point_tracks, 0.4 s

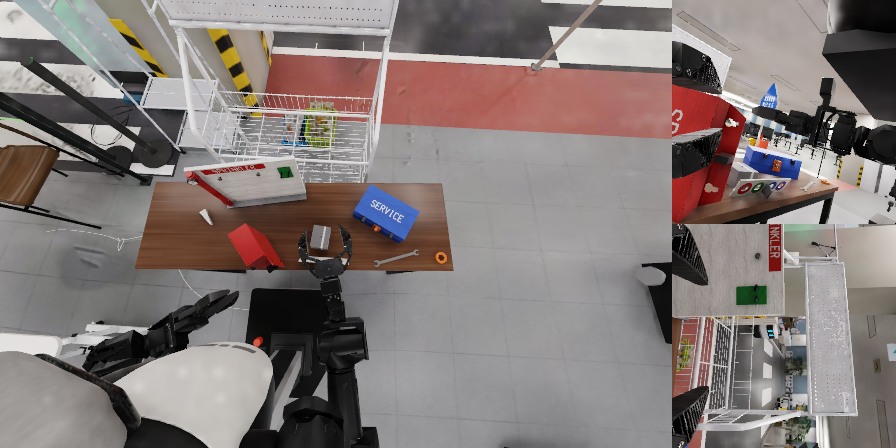R -44 -6 631, -18 -95 24, 98 -17 5, 98. L -305 202 612, 84 -54 0, 25 39 89, 37. Camera 854, 0 -26 -97
0: (328.1, 261.9, 0.602)
1: (302.0, 225.4, 0.628)
2: (340.7, 218.7, 0.634)
10: (196.9, 315.4, 0.612)
11: (238.0, 294.1, 0.637)
12: (224.3, 292.3, 0.586)

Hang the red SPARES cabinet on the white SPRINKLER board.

10: (210.2, 299.8, 0.652)
11: (250.1, 283.1, 0.684)
12: (240.9, 282.1, 0.631)
